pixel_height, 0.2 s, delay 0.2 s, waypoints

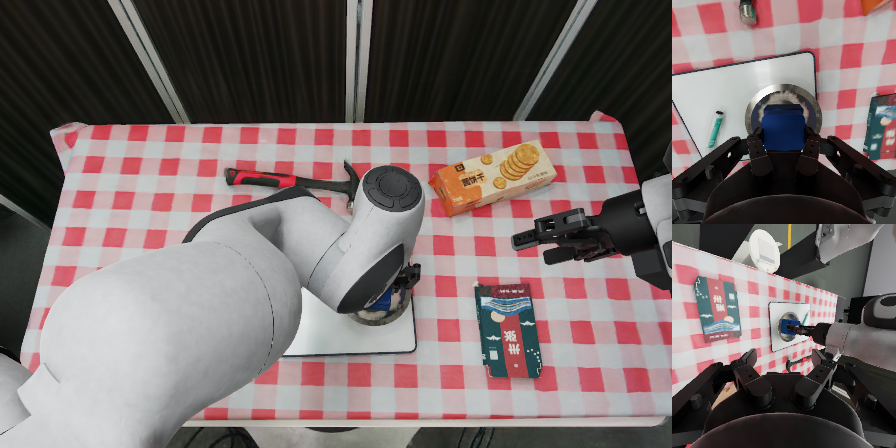R 273 648 235, -67 74 0, -74 -67 0, 85. L 59 818 234, 0 100 -6, 99 -1 -12, 54. Camera 897, -1 92 39, 100 1 0

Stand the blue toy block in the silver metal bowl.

R533250249500500499501 L376281090501500501518
